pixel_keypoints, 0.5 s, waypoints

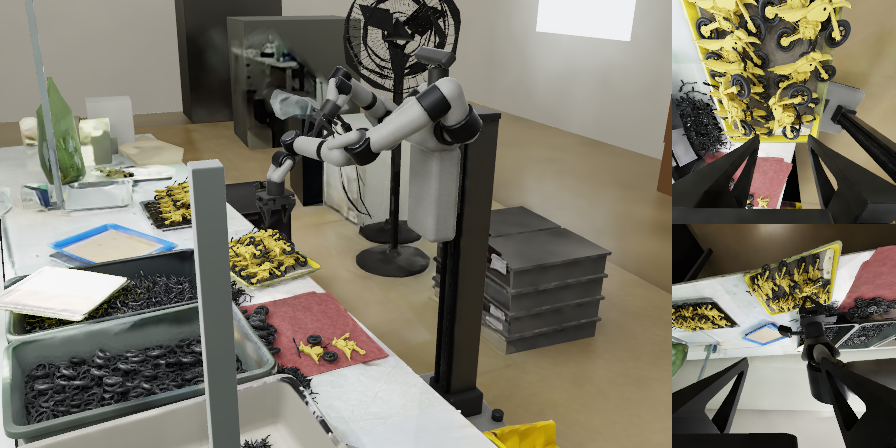R -81 -269 2093, -56 82 10, 30 32 -90, 89. L -185 -10 2052, -2 94 35, 83 -18 53, 59. Camera 849, 0 -94 -34

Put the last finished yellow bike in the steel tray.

L440432496454485497428492494
